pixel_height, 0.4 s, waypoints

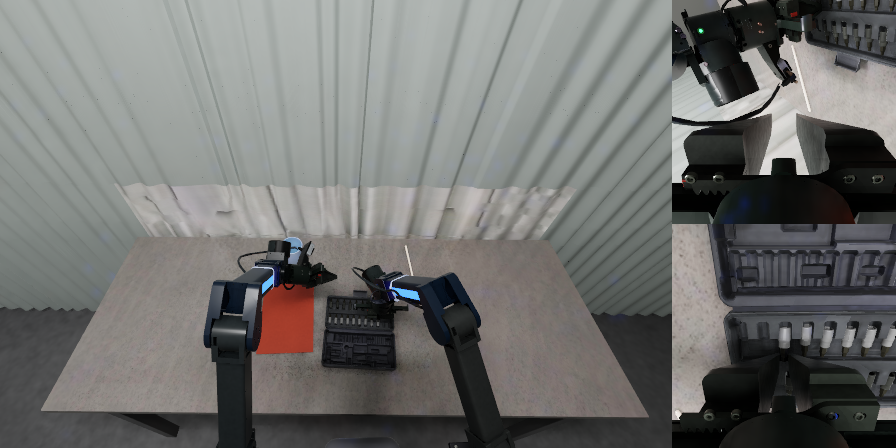R 143 987 471, 1 99 12, -100 0 6, 9. L -11 817 511, 86 46 21, -50 82 28, 22. Camera 1016, 0 74 67, 100 0 0

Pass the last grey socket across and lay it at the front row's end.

R379315039500500500512 L332278200500500500499
